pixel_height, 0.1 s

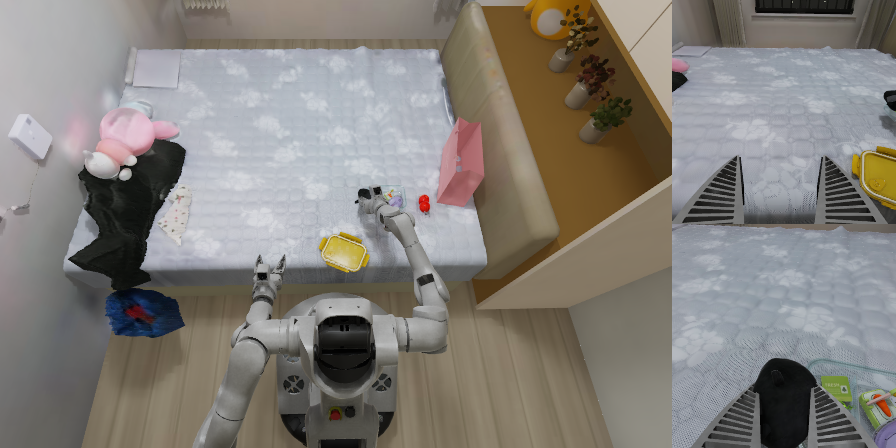R 164 1403 868, -21 68 71, 96 0 28, 51. L -228 1290 511, -1 50 87, 100 -1 2, 86. Camera 1501, 2 89 46, 100 -2 0

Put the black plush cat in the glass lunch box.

R373194098501504500497 L272258210500500500501
